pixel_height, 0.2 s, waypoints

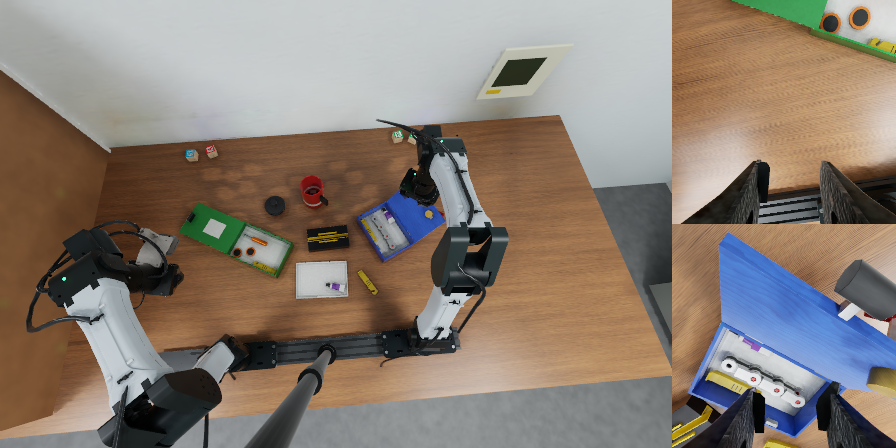R 222 754 353, -1 100 1, 86 1 -50, 41. L -399 682 115, 2 98 20, 99 1 -12, 36. Camera 896, -1 94 34, 100 1 0

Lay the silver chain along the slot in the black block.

R409204142501469498501 L173277214500500500501
